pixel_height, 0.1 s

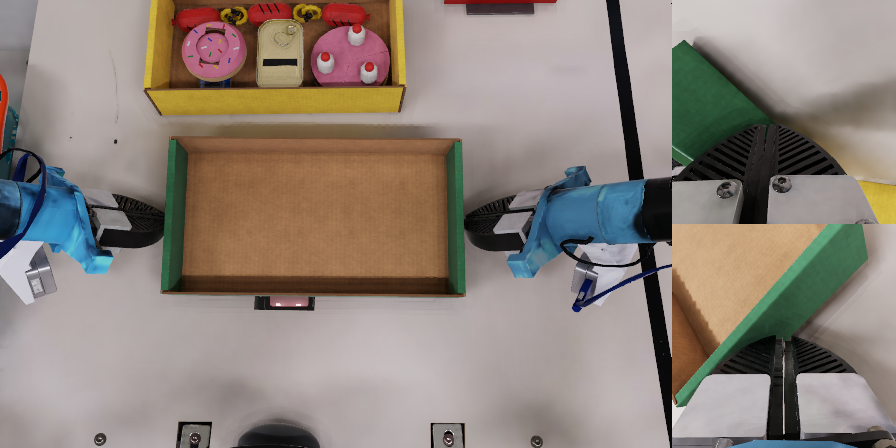R 154 646 179, -66 74 14, 58 38 72, 0. L -211 645 182, 67 74 13, -57 39 72, 0. Camera 834, -1 96 27, 100 1 0

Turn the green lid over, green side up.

R474202228525488502500 L160200228526512499500
